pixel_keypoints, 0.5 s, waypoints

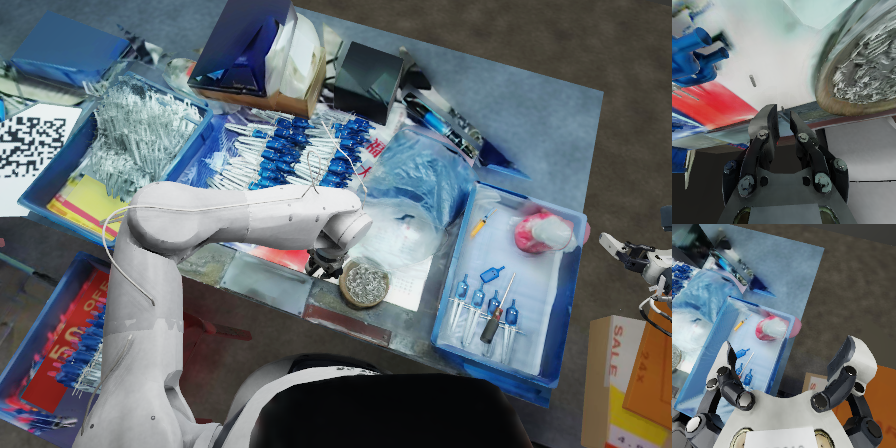R 537 20 774, 1 -57 82, 100 2 0, 126. L -35 113 1002, -17 50 85, 73 64 -23, 13. Camera 1001, 0 -34 -94

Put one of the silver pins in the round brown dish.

R840585500 L493538510489579509481567508
